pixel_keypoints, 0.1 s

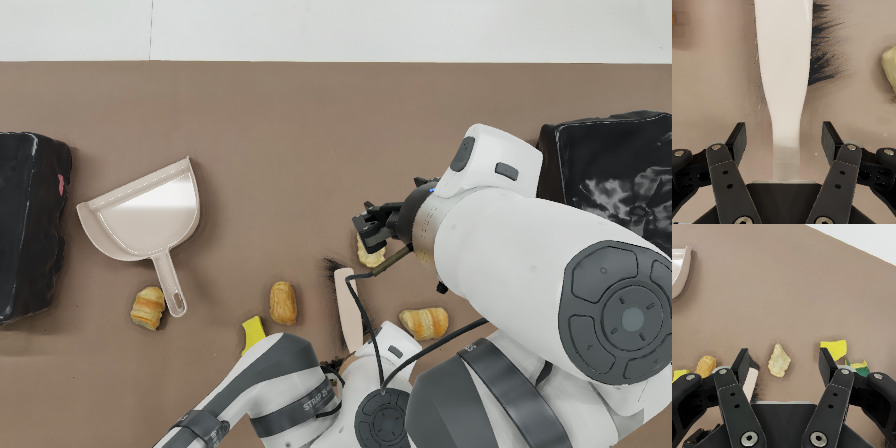R 73 -32 535, -20 -24 95, 90 -43 8, 67. L 37 244 777, -4 12 99, 99 -12 6, 67. Camera 856, 3 -12 -99

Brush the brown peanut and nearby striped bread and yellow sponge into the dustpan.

R598494500525485500591438500 L527722511546696509496707509
